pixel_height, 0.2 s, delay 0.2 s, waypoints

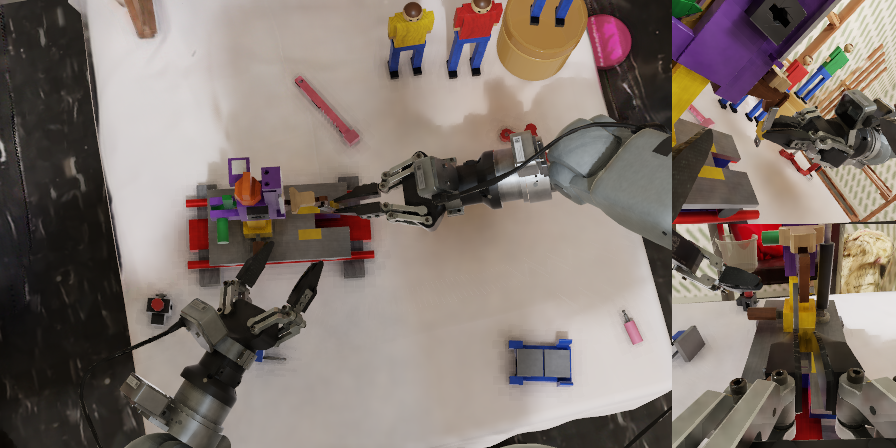R 5 1257 335, -96 24 -11, -11 -1 99, 12. L -44 1217 271, 53 -3 85, 56 -74 -38, 99. Camera 1359, 0 97 24, 100 0 0

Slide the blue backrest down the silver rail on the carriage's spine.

R340206101500500499526 L297251141500501500499
